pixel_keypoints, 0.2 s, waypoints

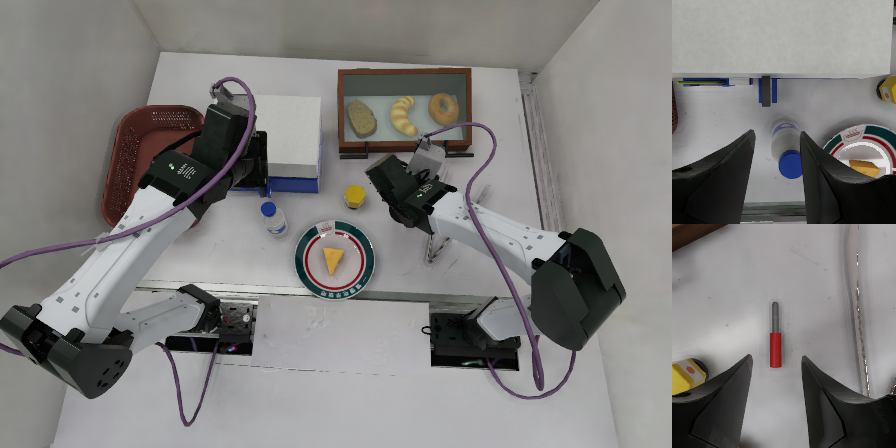R 168 -76 810, 27 -41 87, 92 39 -10, 41. L -166 -113 685, 7 -39 92, 100 3 -6, 34. Camera 839, 2 -31 -95

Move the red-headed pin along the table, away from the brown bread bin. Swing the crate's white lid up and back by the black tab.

R559489536554455530573466533 L404443571431423564409422560
